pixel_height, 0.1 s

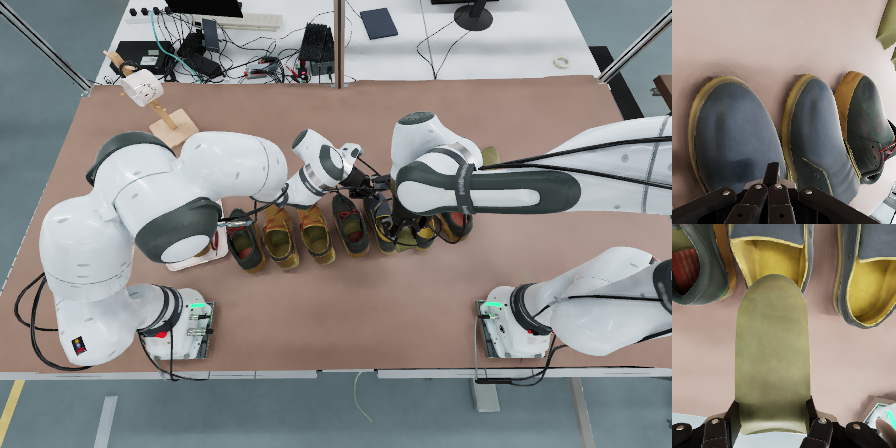R 186 726 227, 11 90 -41, 97 0 25, 54. L 132 841 421, 69 71 -13, 72 -67 18, 0. Camera 931, -1 94 35, 100 1 0

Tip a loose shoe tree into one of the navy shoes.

R403238201501501499461 L376197083500500500501
